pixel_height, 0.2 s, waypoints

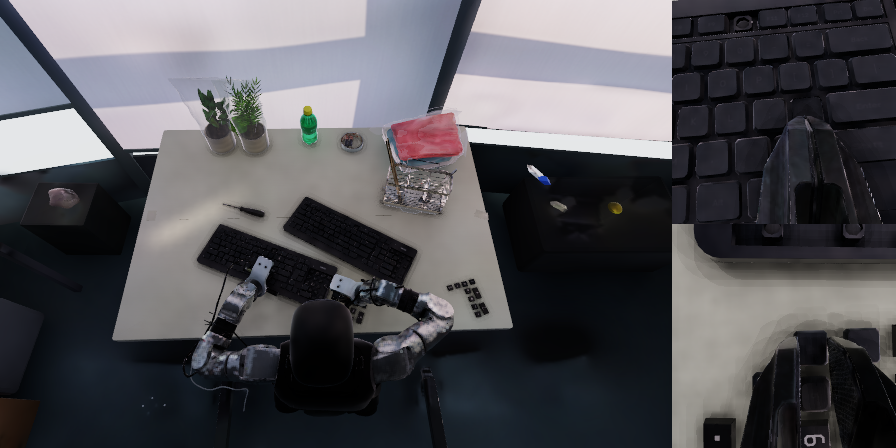R 31 1114 329, -51 85 16, 32 1 95, 14. L -187 1106 410, 33 65 68, 89 2 -45, 0. Camera 1129, 1 89 46, 100 -1 0

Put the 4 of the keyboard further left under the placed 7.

R343298013500501499486 L272280000489499502500
